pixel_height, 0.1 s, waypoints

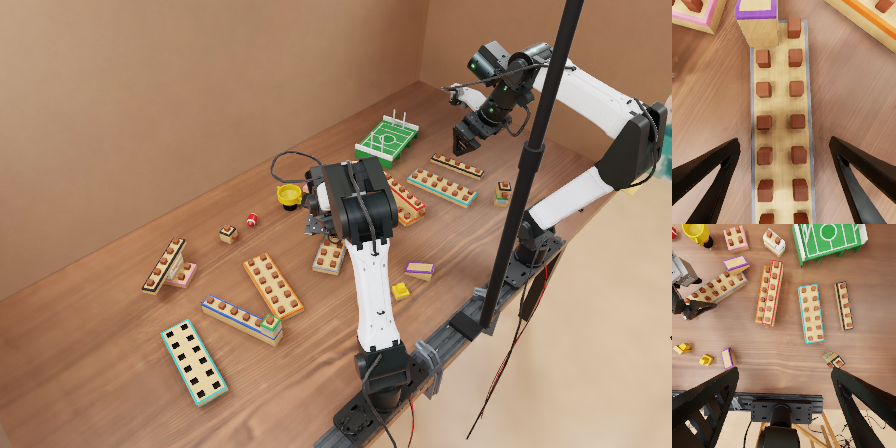R 308 657 931, -26 93 25, 71 1 70, 95. L 5 885 867, 14 86 48, 97 -1 -26, 91. Camera 912, 0 70 71, 100 0 0

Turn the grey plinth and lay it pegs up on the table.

R470143255500500499500 L338232018500498500499
